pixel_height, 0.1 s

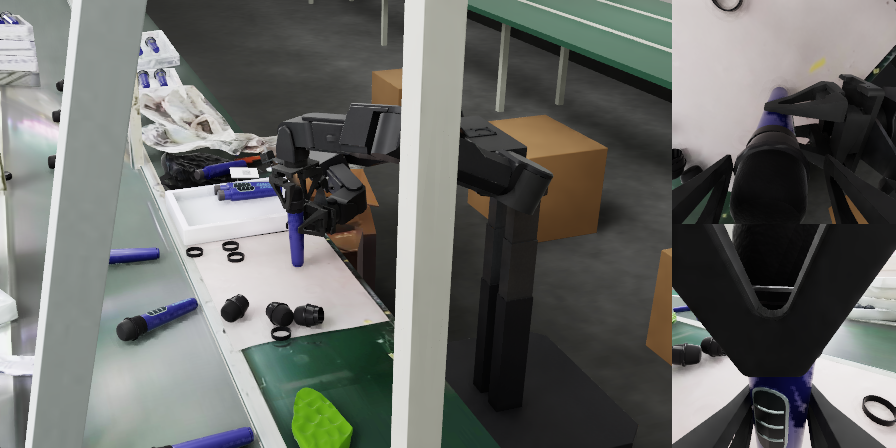R -97 888 1942, -65 -3 -76, -76 0 65, 36. L -93 821 1947, 1 100 -2, 63 1 77, 74. Base. Camera 995, 0 41 91, 100 0 0

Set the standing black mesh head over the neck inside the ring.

R296227106500500500484 L298200174500500499501 B500500500
